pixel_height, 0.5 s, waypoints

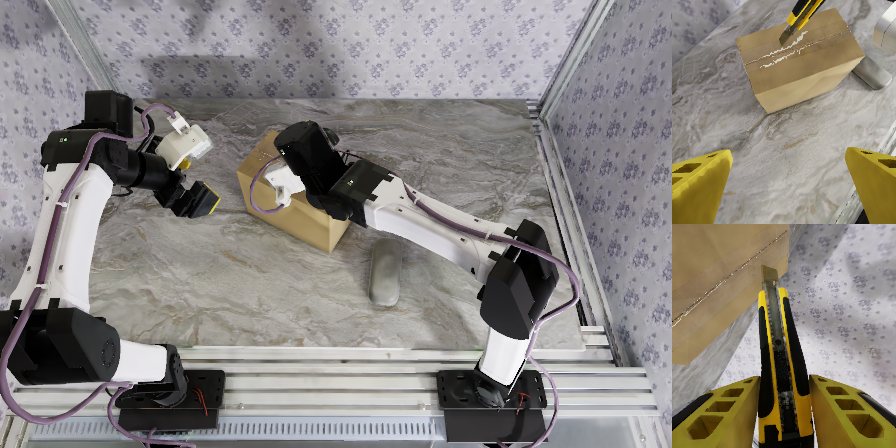R -38 638 548, -12 44 89, -54 -78 31, 38. L -244 655 471, 48 79 39, 65 -1 -76, 92. Camera 923, 0 86 51, 100 0 0

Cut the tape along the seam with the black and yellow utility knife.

R316147269500501500486 L198181269500500500501
